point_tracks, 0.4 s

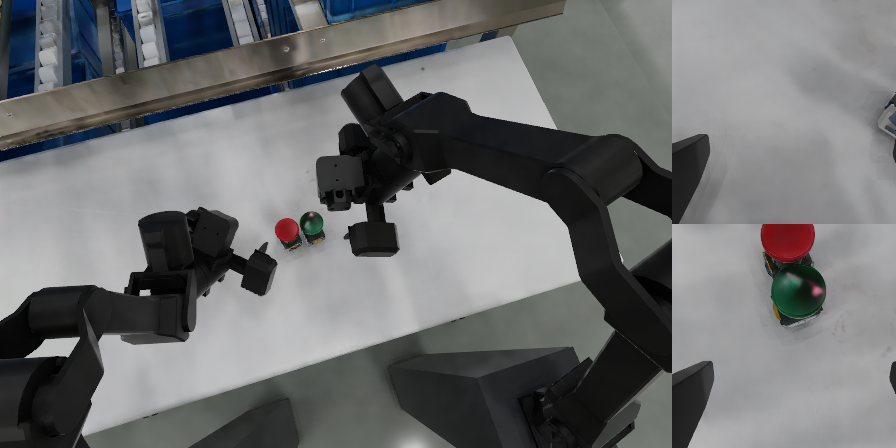R 17 -24 646, -39 33 86, -10 -94 32, 86. L -162 22 729, 29 -38 88, 91 40 -13, 86. Camera 746, 1 -30 -95
0: (386.4, 173.2, 0.543)
1: (351.0, 241.5, 0.630)
2: (343.4, 175.9, 0.663)
10: (199.6, 270.7, 0.624)
11: (267.8, 249.6, 0.722)
12: (212.8, 224.4, 0.736)

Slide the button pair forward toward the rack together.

0: (385.2, 176.1, 0.563)
1: (346.0, 238.9, 0.650)
2: (344.0, 174.7, 0.683)
10: (199.6, 270.7, 0.624)
11: (267.9, 249.6, 0.722)
12: (212.9, 224.4, 0.736)
